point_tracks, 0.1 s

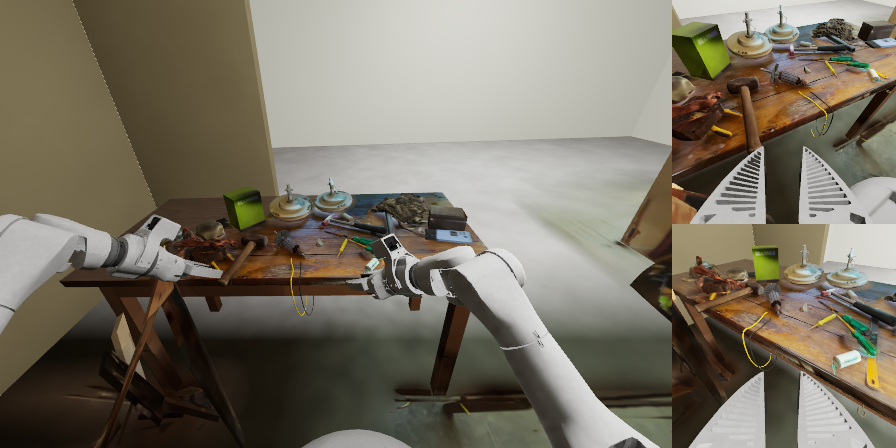R 60 155 749, -44 22 87, 81 -31 49, 42. L -343 128 740, 36 30 88, 88 21 -43, 47. Base. Camera 595, -4 -87 -49
0: (383.5, 278.3, 0.645)
1: (348.8, 285.0, 0.734)
2: (366.2, 275.6, 0.764)
10: (170.5, 263.4, 0.634)
11: (218.7, 274.3, 0.725)
12: (202.1, 267.4, 0.754)
base: (0.000, 0.000, 0.000)

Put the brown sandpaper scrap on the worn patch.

0: (383.5, 278.3, 0.645)
1: (348.6, 285.0, 0.734)
2: (366.4, 275.4, 0.765)
10: (170.4, 263.4, 0.634)
11: (218.7, 274.4, 0.725)
12: (201.9, 267.4, 0.754)
base: (0.010, 0.002, -0.003)
